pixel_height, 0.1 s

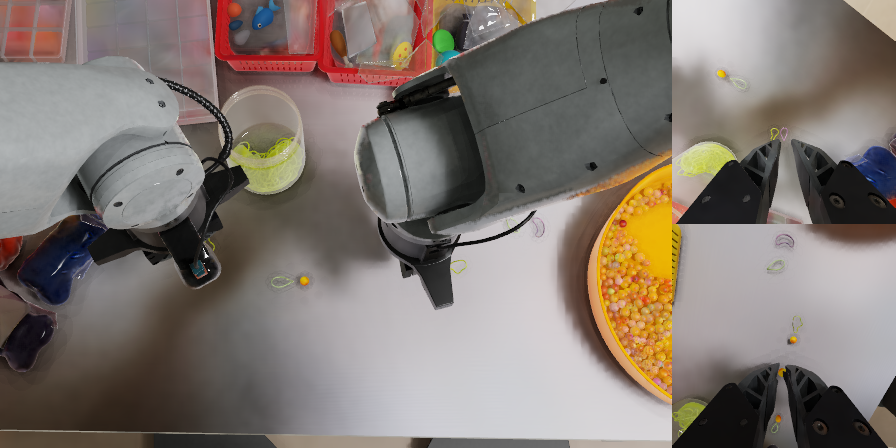R 68 786 214, 1 100 0, 25 0 -97, 10. L -146 785 224, 0 100 -1, -86 0 -50, 12. Camera 827, 0 96 30, 100 0 0

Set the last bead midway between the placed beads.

R385261034499505501490 L187242042500500500499
